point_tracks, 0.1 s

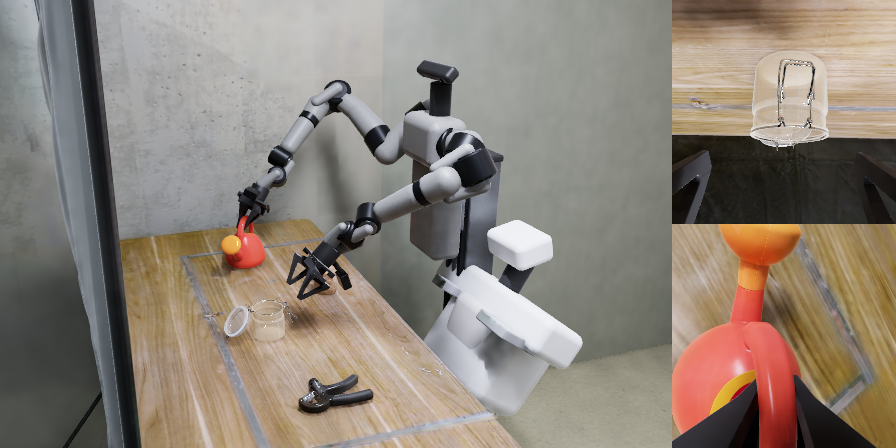R -288 6 2092, -43 88 -20, -90 -42 7, 17. L -98 158 1703, -66 75 1, 35 32 -88, 89. Camera 845, 0 -94 -34
0: (259.2, 191.7, 2.116)
1: (247.0, 228.6, 2.091)
2: (236.2, 223.6, 2.094)
10: (328.5, 251.4, 1.701)
11: (303.1, 296.8, 1.655)
12: (290.1, 278.9, 1.751)

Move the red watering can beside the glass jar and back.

0: (259.3, 191.7, 2.116)
1: (252.8, 231.4, 2.090)
2: (230.4, 220.9, 2.095)
10: (324.7, 254.8, 1.697)
11: (298.8, 300.4, 1.653)
12: (286.9, 282.0, 1.750)
